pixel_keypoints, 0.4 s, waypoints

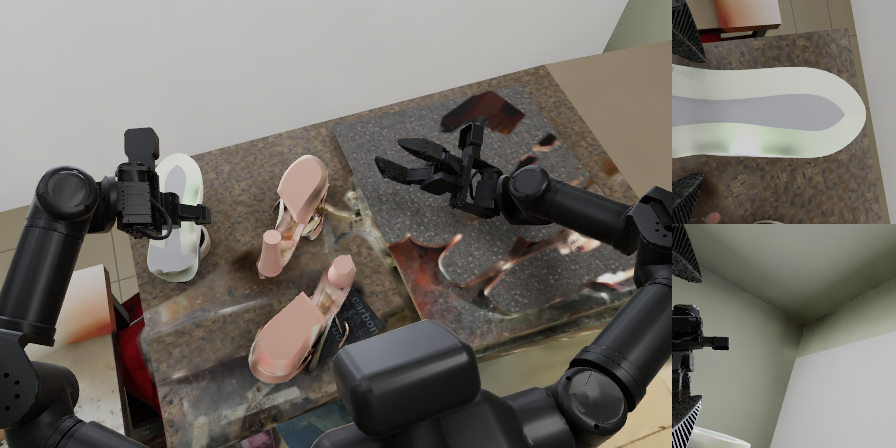R 76 -140 1016, -90 -32 -28, -36 21 91, 94. L -309 2 1050, -5 15 99, 99 -10 6, 95. Camera 1017, 0 -55 -84

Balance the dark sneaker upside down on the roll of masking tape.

R596421500556370497527403502 L315484468366495471304503473
